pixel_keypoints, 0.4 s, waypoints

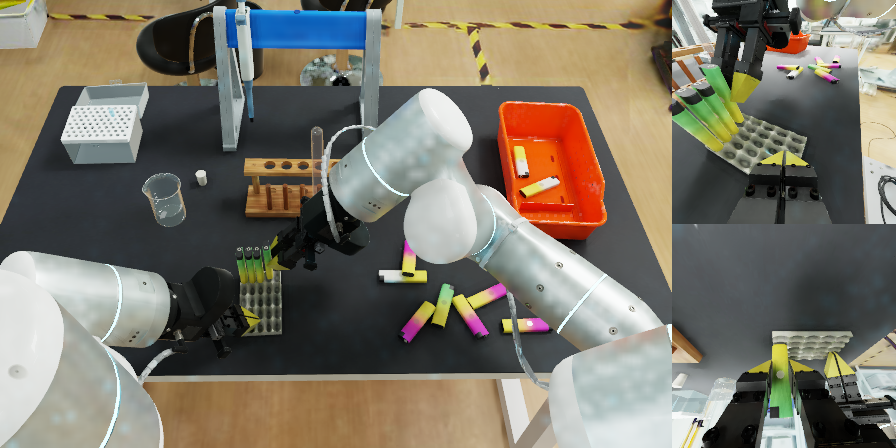R -99 57 988, -66 51 56, 7 77 -63, 20. L -135 156 953, 62 20 76, 44 71 -55, 0. Camera 859, 1 -63 -78

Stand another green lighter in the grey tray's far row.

R485499503439544499439565506 L354637500418654500413639500
